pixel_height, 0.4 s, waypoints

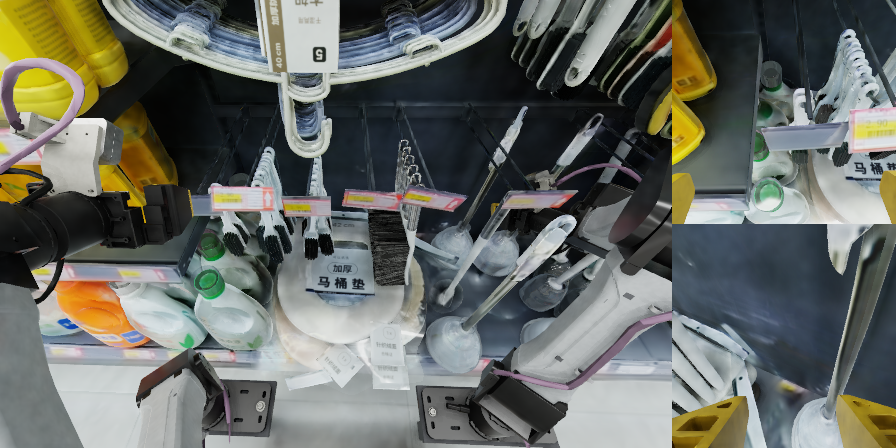R 395 500 466, -44 35 83, 89 5 45, 46. L -259 263 260, 4 55 84, 100 -1 -4, 94. Camera 862, -1 77 63, 100 1 0

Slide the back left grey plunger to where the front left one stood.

R507187386507501499501 L143200598
